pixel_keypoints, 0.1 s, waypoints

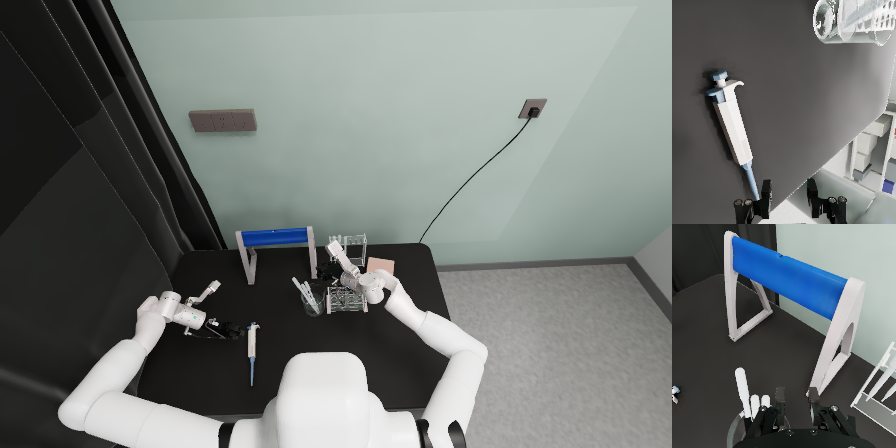R -52 159 1153, -64 -16 75, 69 -54 48, 23. L -350 391 1108, 71 49 50, 70 -47 -54, 35. Camera 1228, -1 -66 -75

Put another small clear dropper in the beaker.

R517570511491561508501549512 L371647500407661498397668503
